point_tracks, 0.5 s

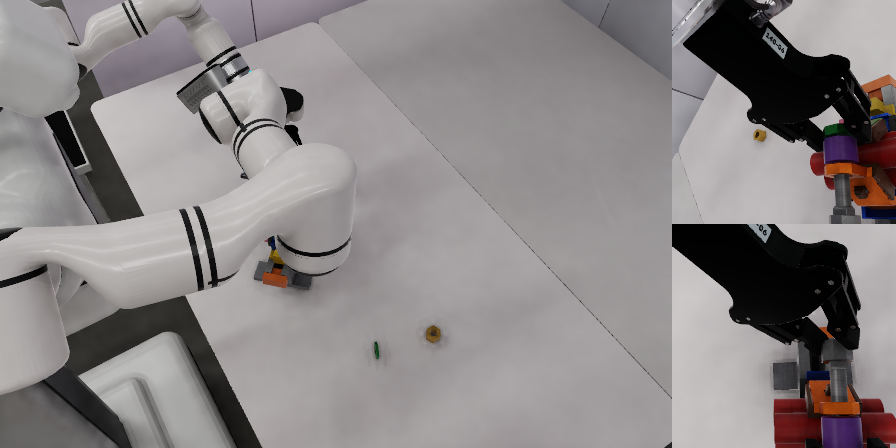R -85 -28 967, 8 31 95, 97 20 -15, 38. L -70 -97 1011, 54 81 24, -69 26 68, 22. Camera 935, 0 -57 -82
0: (271.0, 179.3, 0.854)
1: (267.7, 203.6, 0.972)
2: (301.2, 210.5, 0.963)
10: (255.7, 108.5, 0.983)
11: (287.9, 171.7, 1.026)
12: (303.4, 163.9, 0.997)

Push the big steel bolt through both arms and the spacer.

0: (269.6, 178.1, 0.851)
1: (266.9, 207.0, 0.966)
2: (295.9, 213.0, 0.959)
10: (255.7, 108.5, 0.983)
11: (290.2, 170.6, 1.021)
12: (301.0, 165.2, 1.002)
